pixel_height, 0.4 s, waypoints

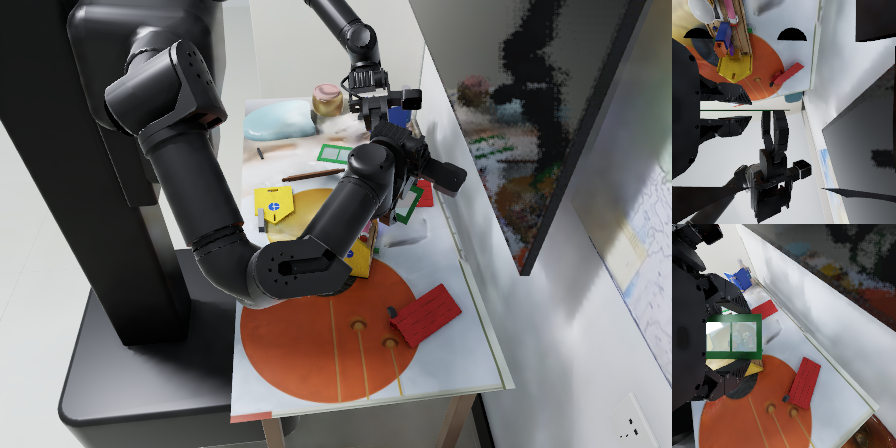R 142 767 825, 15 89 43, -48 44 -76, 90. L 96 736 894, 2 43 -90, -17 -89 -43, 23. Camera 1032, 0 71 70, 100 0 0

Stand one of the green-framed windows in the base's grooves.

R401202265500500500459 L379174293500500500501
